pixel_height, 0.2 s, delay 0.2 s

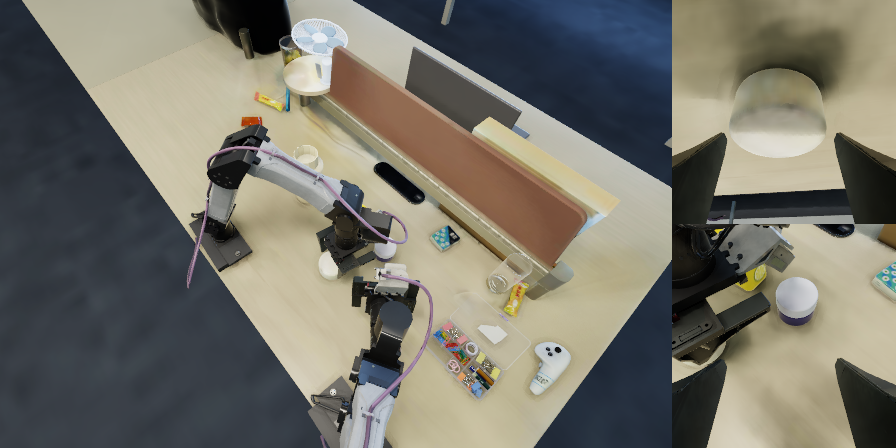R 100 743 282, 7 27 96, 100 0 -7, 87. L -13 829 371, -1 100 -1, 50 0 -87, 87. Camera 877, -1 86 51, 100 1 0

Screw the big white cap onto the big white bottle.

R381281134500500500501 L333263030501504500501
